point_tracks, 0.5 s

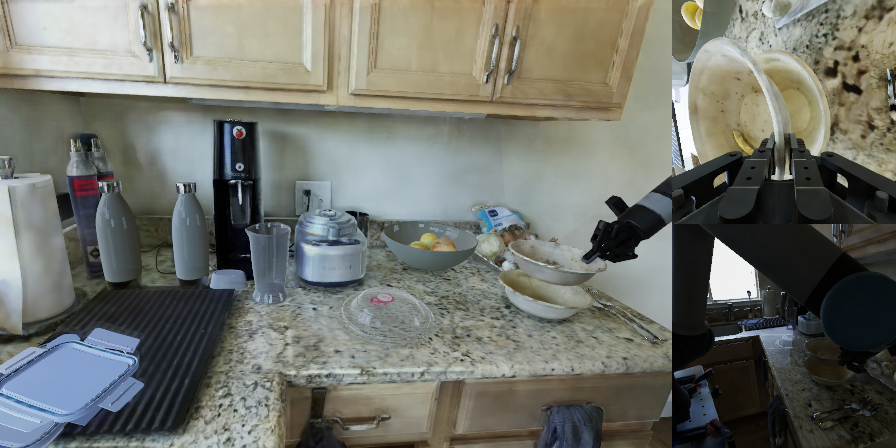R 633 86 811, -69 69 22, 73 66 19, 11. Camera 431, 5 -96 -29
0: (636.2, 225.3, 0.784)
1: (589.2, 255.0, 0.808)
2: (596.4, 263.0, 0.814)

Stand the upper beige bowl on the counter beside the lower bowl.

0: (635.3, 225.5, 0.777)
1: (587.6, 255.3, 0.802)
2: (594.9, 263.3, 0.808)
